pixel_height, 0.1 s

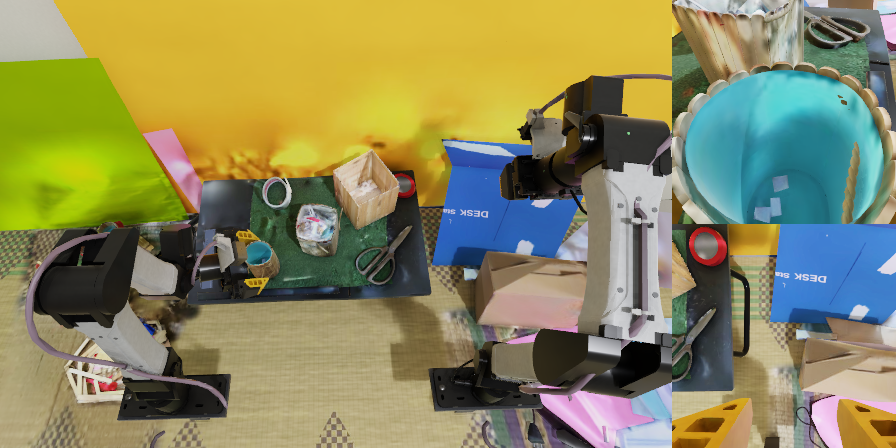R 321 529 429, 1 88 47, 100 -2 3, 43. L -188 787 427, 90 30 32, 29 15 -95, 94. Camera 1021, -1 83 56, 100 1 0

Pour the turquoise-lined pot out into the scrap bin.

R525186492500500500501 L262260234497500498500
